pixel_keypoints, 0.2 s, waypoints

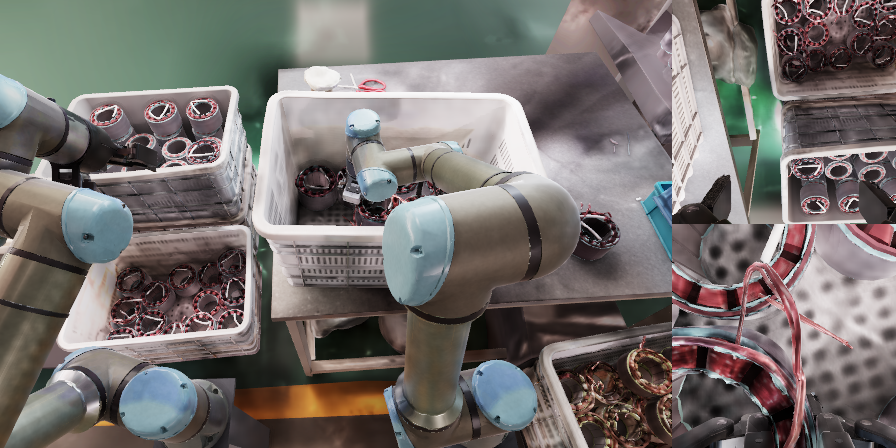R 67 -45 1102, 2 54 84, -94 -26 20, 23. L -383 -108 736, 2 8 100, -100 0 2, 88. Camera 982, -2 -54 -84

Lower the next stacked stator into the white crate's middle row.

R525439509527481510521478506
